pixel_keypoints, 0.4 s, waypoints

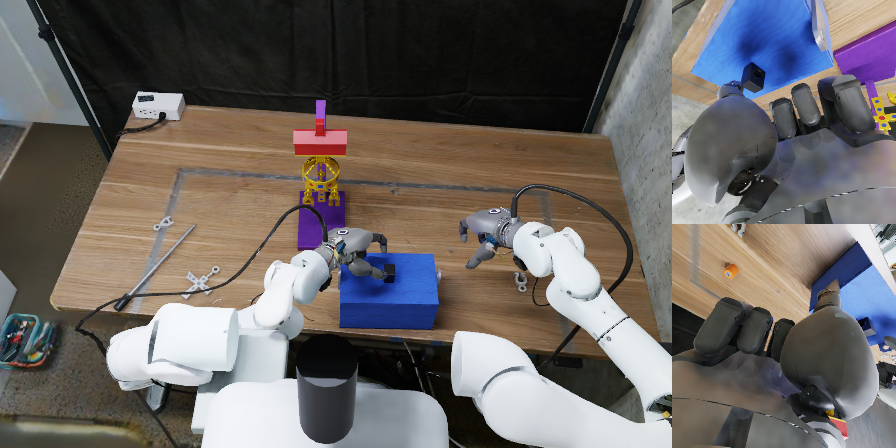R 290 63 1288, -27 56 78, -2 81 -59, 56, tips 6 -128 241, 9 -199 245, 17 -136 140, 37 -141 133, 51 -143 120. L 99 88 1314, 51 51 70, 1 -81 58, 51, tips -41 134 239, -41 196 240, -8 145 143, 13 145 141, 30 153 122. Camera 1292, 1 -59 -81

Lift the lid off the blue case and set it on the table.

R659496500631520502635567499t500500500 L525532519550553516551589519t500499500i500501500
